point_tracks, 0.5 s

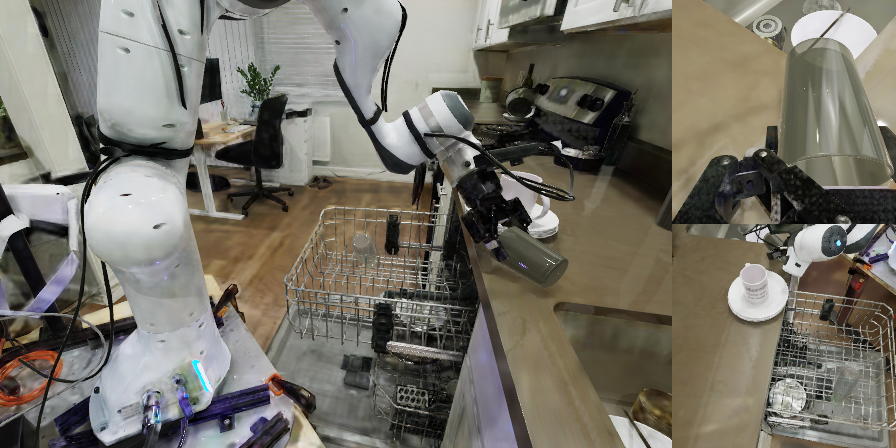R 334 53 601, 36 87 -32, -88 21 -42, 73. Camera 580, 0 -89 -45
0: (483.8, 197.6, 0.640)
1: (532.6, 246.6, 0.621)
2: (500.0, 259.2, 0.582)

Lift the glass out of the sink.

0: (479.8, 197.0, 0.636)
1: (522.5, 248.5, 0.608)
2: (503.9, 255.7, 0.586)
